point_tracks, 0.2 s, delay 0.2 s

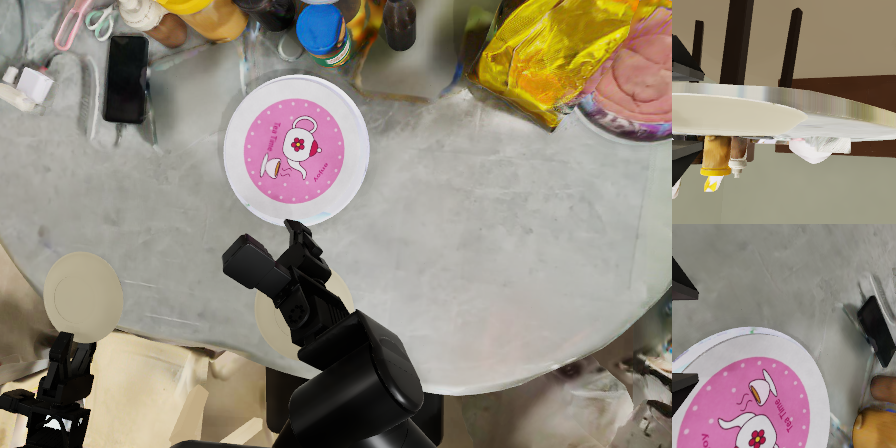R -91 27 651, -37 -47 80, 69 -72 -10, 56. L -521 226 826, 14 -98 11, -17 -14 -98, 47. Camera 712, -19 3 -98
0: (301.2, 285.9, 0.554)
1: (262.5, 258.2, 0.655)
2: (294.6, 224.1, 0.647)
10: (63.8, 398.4, 0.812)
11: (63.2, 339.0, 0.793)
12: (89.3, 334.6, 0.858)

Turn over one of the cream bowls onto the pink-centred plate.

0: (268.4, 286.0, 0.561)
1: (232.1, 262.0, 0.659)
2: (262.8, 226.6, 0.654)
10: (63.7, 398.4, 0.812)
11: (63.4, 338.9, 0.793)
12: (89.1, 334.7, 0.858)
